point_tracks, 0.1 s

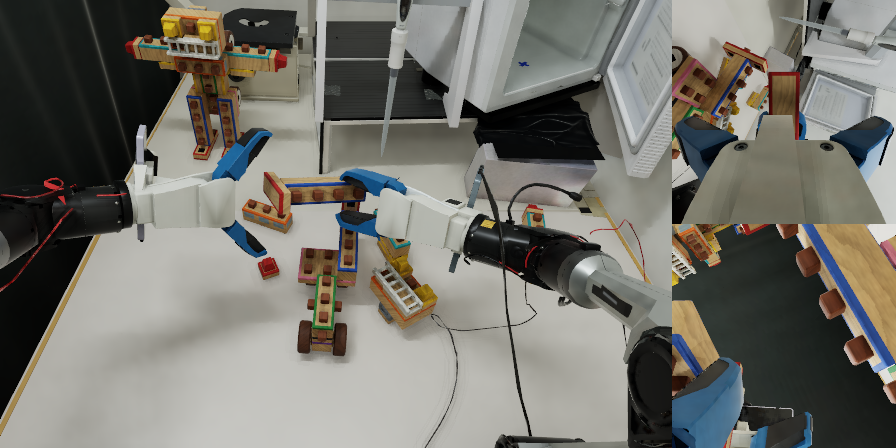R 17 -41 688, -78 -31 54, -11 92 37, 48. L -91 -45 662, 81 -15 57, 9 -92 -38, 29. Camera 705, 5 -66 -75
0: (419.0, 221.2, 0.623)
1: (350.2, 174.4, 0.675)
2: (345.0, 217.7, 0.701)
10: (188.1, 203.3, 0.594)
11: (272.4, 176.0, 0.652)
12: (271.0, 208.6, 0.671)

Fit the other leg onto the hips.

0: (417.9, 216.6, 0.628)
1: (350.4, 170.4, 0.681)
2: (345.6, 212.9, 0.707)
10: (188.0, 203.2, 0.594)
11: (271.8, 185.7, 0.658)
12: (271.3, 199.0, 0.666)
